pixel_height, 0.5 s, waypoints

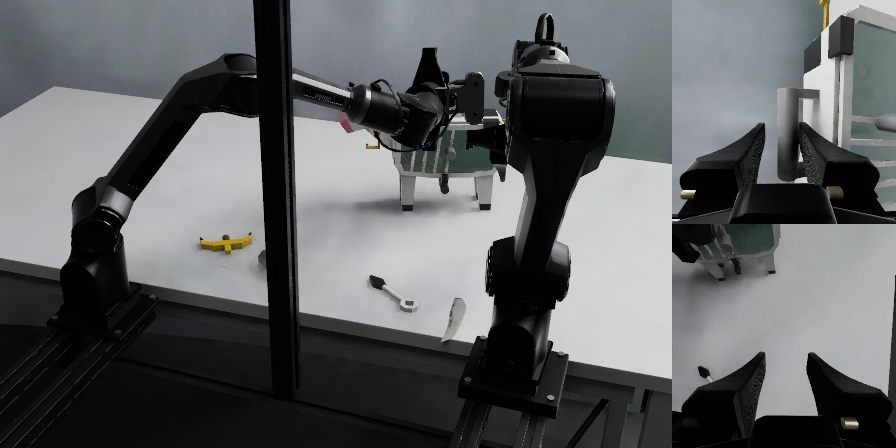R 265 556 1150, 7 88 47, 99 0 -15, 44. L 174 535 1399, 35 26 90, 1 96 -28, 35. Camera 740, 0 49 87, 100 0 0

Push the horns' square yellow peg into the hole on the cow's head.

R522188183499500500499 L430102213495498499502
